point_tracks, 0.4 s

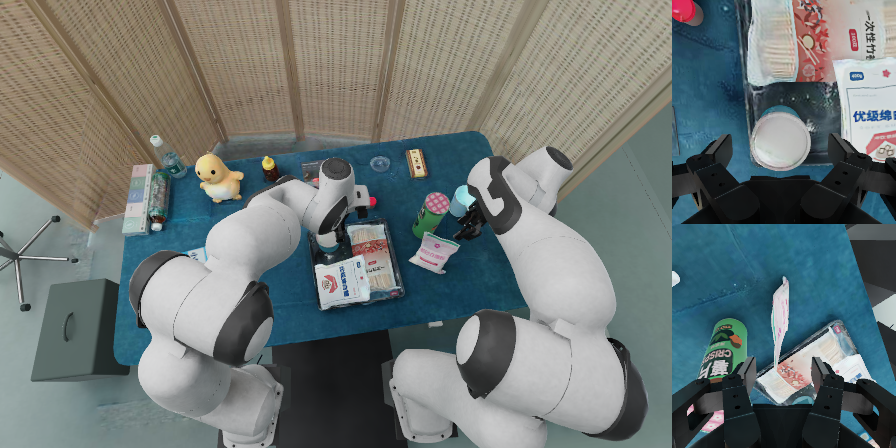R 354 12 1007, -33 45 83, -40 73 -56, 50. L 5 5 1117, 1 41 91, 14 90 -40, 85. Camera 1170, -1 -40 -91
0: (490.6, 207.3, 0.908)
1: (463.8, 219.2, 1.027)
2: (458.8, 237.5, 0.988)
10: (337.3, 208.6, 1.007)
11: (339.9, 241.1, 1.096)
12: (335.3, 210.8, 1.138)

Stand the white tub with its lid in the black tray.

done
